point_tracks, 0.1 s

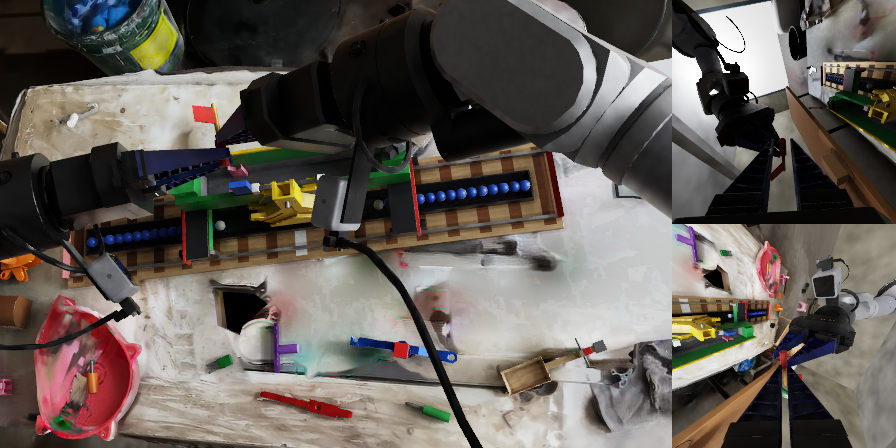R -102 -79 601, -75 22 62, -63 2 -77, 9. L -108 -61 606, 98 -19 10, -8 11 99, 26. Camera 855, -17 -26 -95
0: (322.1, 95.9, 0.527)
1: (239.4, 141.0, 0.612)
2: (215.8, 138.4, 0.590)
10: (93.1, 183.0, 0.594)
11: (223.9, 164.6, 0.629)
12: (219.0, 154.4, 0.583)

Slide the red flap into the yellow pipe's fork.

0: (322.1, 95.7, 0.527)
1: (235.9, 140.4, 0.609)
2: (219.6, 138.6, 0.593)
10: (97.4, 184.5, 0.596)
11: (227.5, 166.0, 0.629)
12: (223.4, 156.6, 0.587)
